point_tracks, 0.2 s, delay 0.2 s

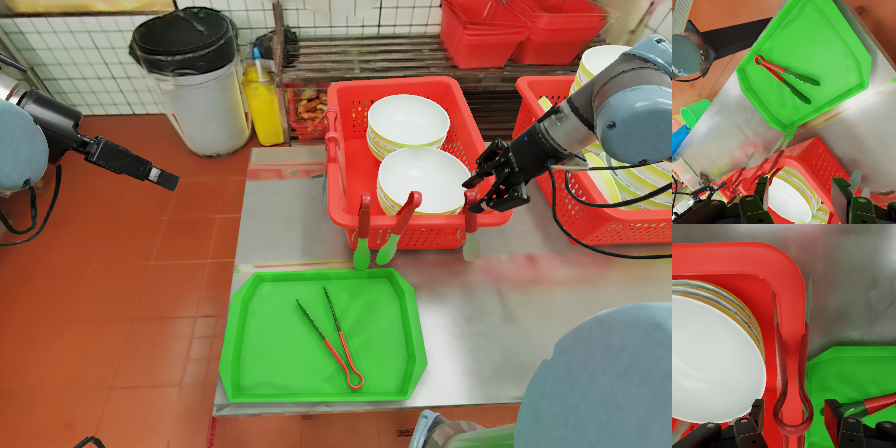R 264 -54 642, -46 48 74, -1 84 -55, 54. L -248 -64 481, 69 35 64, -62 -18 77, 54. Camera 745, 0 -60 -80
0: (527.3, 157.3, 0.552)
1: (468.1, 181.8, 0.662)
2: (476.4, 211.9, 0.621)
10: (66.0, 137.7, 0.405)
11: (160.4, 177.8, 0.510)
12: (171.6, 182.1, 0.453)

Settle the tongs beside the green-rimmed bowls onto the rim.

0: (526.9, 157.3, 0.553)
1: (467.8, 181.8, 0.662)
2: (476.2, 212.1, 0.622)
10: (-100.3, 143.5, 0.337)
11: (30.3, 199.5, 0.449)
12: (52.2, 192.1, 0.410)
